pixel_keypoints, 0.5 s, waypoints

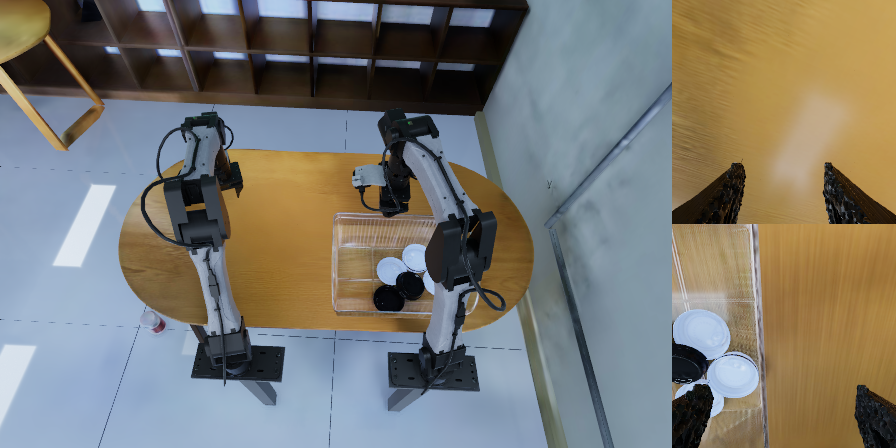R 129 -61 939, -8 46 88, 4 -88 47, 85. L -299 -79 1048, -2 55 84, 94 -27 19, 49. Camera 956, 2 -54 -84

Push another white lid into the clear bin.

R567416464555486471554430469 L383414500404454499383461501
